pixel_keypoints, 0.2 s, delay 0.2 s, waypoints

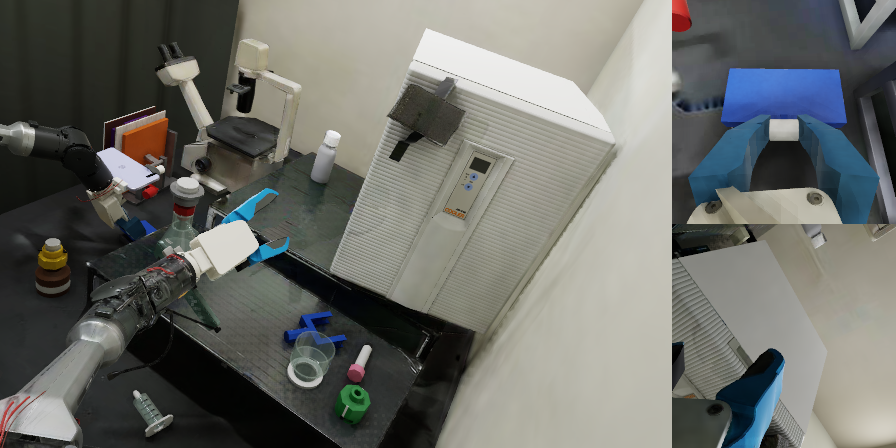R -106 -3 802, 54 -34 77, -51 -86 -2, 60. L -474 23 1116, 6 54 84, 77 51 -38, 24. Camera 786, 29 -81 -51

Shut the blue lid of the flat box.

R387538501451530501425466501 L275478502300525505296519496
